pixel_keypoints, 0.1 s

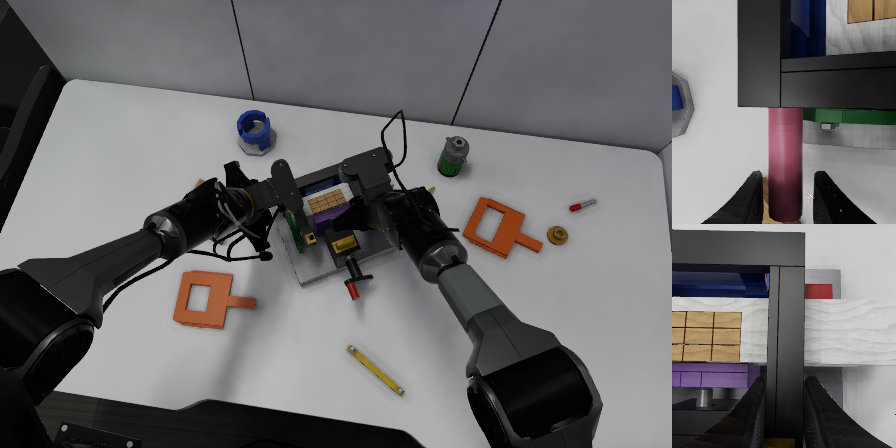R 48 -30 848, -20 -9 98, 93 -34 15, 18. L -130 -32 870, 10 -6 99, 35 94 2, 26. Camera 870, 0 -38 -92

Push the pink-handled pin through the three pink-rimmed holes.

R549479499522476501534469497 L404475500428489500420455500
